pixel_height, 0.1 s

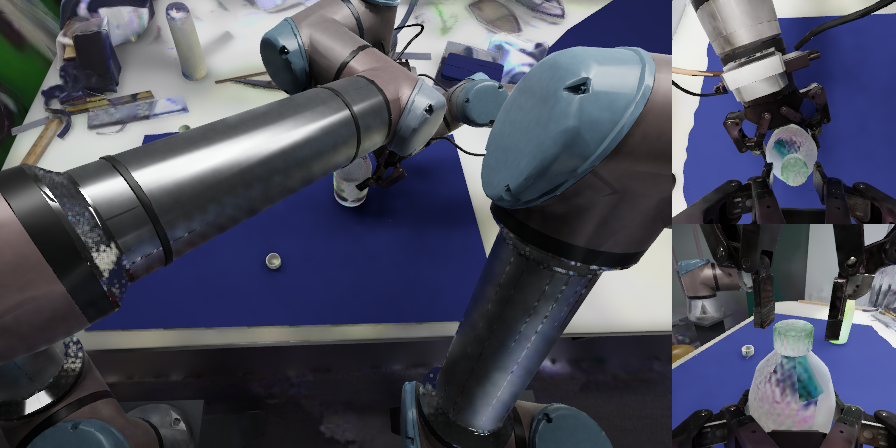R 46 649 451, -83 46 -32, -36 0 93, 79. L 47 555 454, 0 100 0, 2 0 -100, 46. Camera 745, 2 89 45, 100 -2 0

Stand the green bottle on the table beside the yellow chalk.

R351173096500500500471 L355137212500499500501
